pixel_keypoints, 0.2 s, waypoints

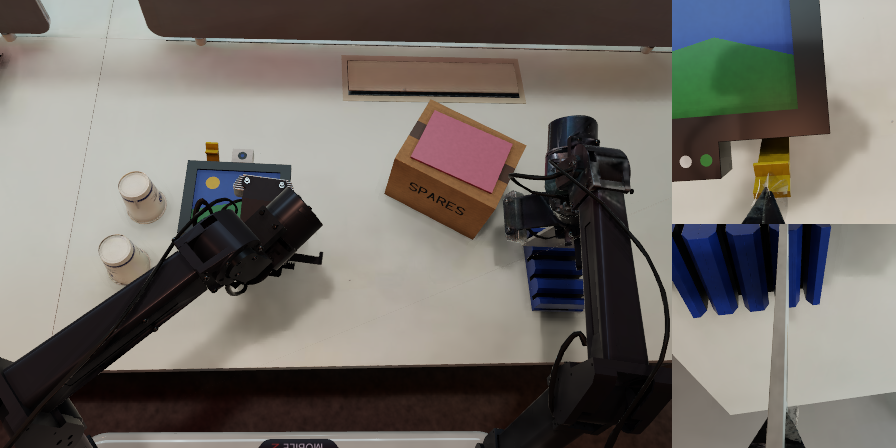R 378 -1 865, 44 26 86, 3 -96 28, 5. L -109 34 822, -6 -2 100, 99 14 6, 0. Camera 957, 6 -41 -91

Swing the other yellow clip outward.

R739454507746498506745480505 L420544500
